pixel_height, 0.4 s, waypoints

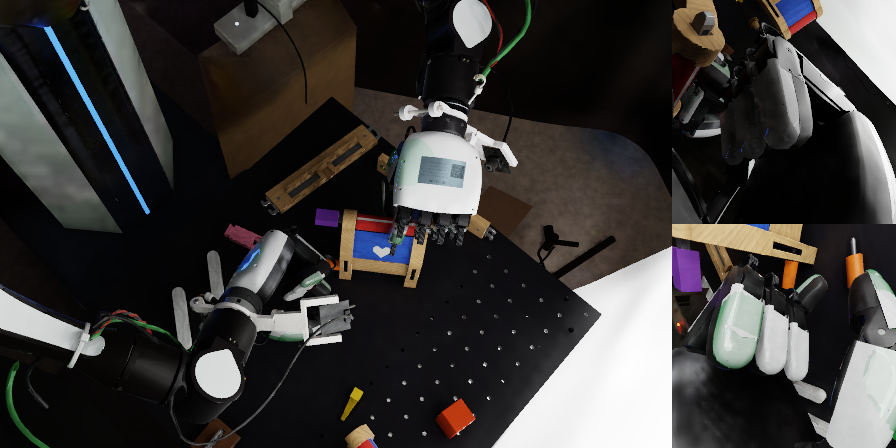R -16 868 275, 36 93 -1, 3 -3 -100, 19, tips 38 94 69, 39 50 73, 23 75 4, 40 72 -8, 55 70 -19. L 70 791 353, -54 83 -12, -1 -15 -99, 16, tips 18 -91 79, 18 -48 81, 14 -73 18, 31 -73 7, 48 -74 -3. Camera 913, 0 91 41, 100 0 0

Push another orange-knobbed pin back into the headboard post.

R327306032500500500507t500499500i500500500m500500500 L391223120501500503484t500500500i500500500
